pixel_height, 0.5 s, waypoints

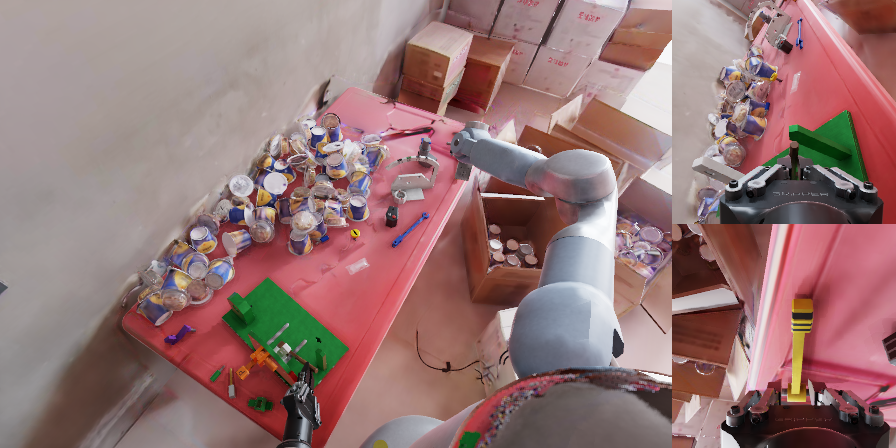R 426 874 951, 25 70 67, -95 3 32, 29. L -57 796 235, 5 42 90, 44 80 -40, 9. Camera 906, 0 80 60, 100 0 0

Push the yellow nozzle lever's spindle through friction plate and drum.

R462155017500500500501 L308367110500500500491
